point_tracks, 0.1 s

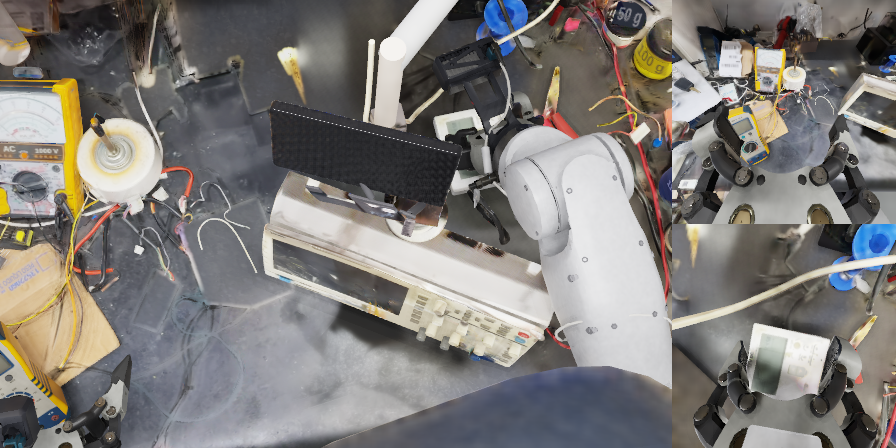R 162 -114 1038, -23 -32 92, 92 -38 10, 105. L -258 129 800, -13 -84 53, 99 -14 3, 121. Camera 1013, 0 -28 -96
0: (514.4, 153.0, 0.928)
1: (424.3, 147.6, 1.032)
2: (519.6, 108.7, 1.045)
10: (49.4, 496.1, 0.736)
11: (131.3, 354.0, 0.802)
12: (-21.5, 376.2, 0.798)

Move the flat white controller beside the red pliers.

0: (559.7, 176.3, 0.924)
1: (481.3, 161.8, 1.030)
2: (545.7, 136.4, 1.038)
